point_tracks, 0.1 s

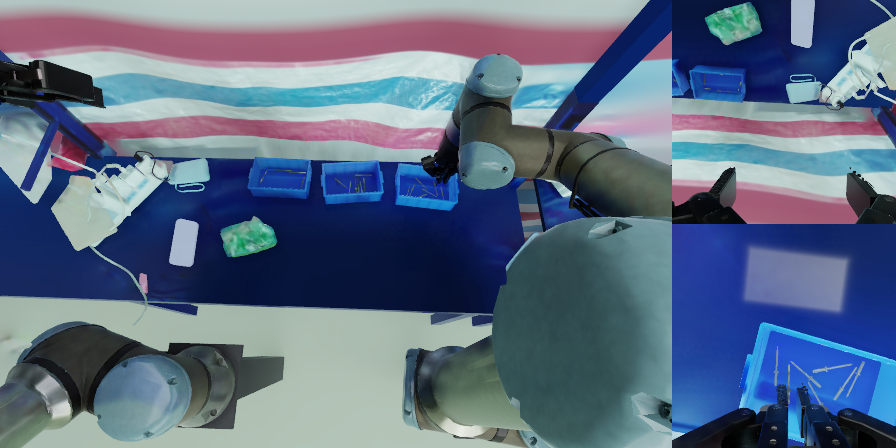R 253 -111 790, 3 37 93, -99 13 -2, 10. L -351 -162 431, 4 -14 99, -100 1 4, 88. Camera 768, -3 -36 -93
0: (457.7, 148.5, 0.678)
1: (448.1, 176.7, 0.790)
2: (435.7, 178.3, 0.790)
10: (-41.1, 70.4, 0.312)
11: (27.0, 100.4, 0.433)
12: (106.6, 98.4, 0.428)

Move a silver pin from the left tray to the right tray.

0: (459.8, 144.7, 0.666)
1: (458.2, 172.4, 0.779)
2: (428.4, 176.4, 0.777)
